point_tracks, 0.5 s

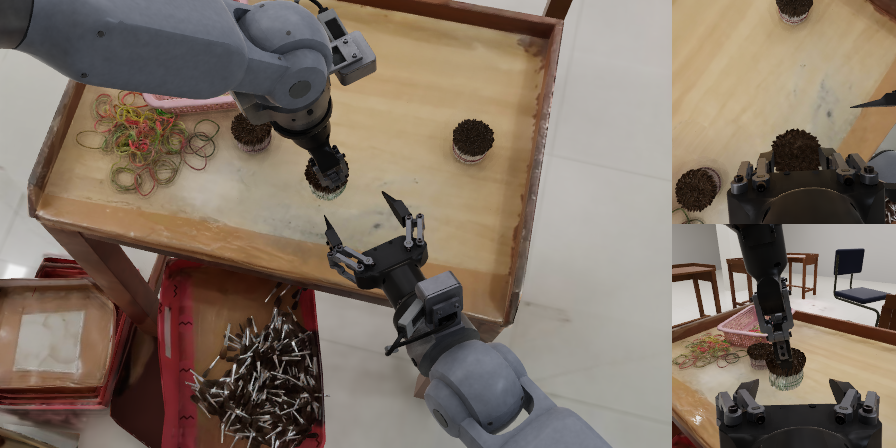R 25 -20 981, -39 -65 65, 91 -38 16, 80. L -11 -68 1014, 15 32 93, 46 81 -36, 48. Camera 1193, 0 -39 -92
0: (397.9, 274.2, 0.903)
1: (319.5, 223.0, 0.973)
2: (391.5, 192.8, 0.989)
10: (311.1, 131.6, 0.902)
11: (339.8, 192.9, 1.002)
12: (315.8, 151.2, 1.026)

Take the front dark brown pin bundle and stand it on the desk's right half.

0: (386.0, 255.2, 0.926)
1: (310.1, 206.6, 0.996)
2: (380.7, 177.3, 1.012)
10: (322.0, 132.2, 0.899)
11: (347.5, 191.2, 1.001)
12: (327.9, 152.2, 1.022)
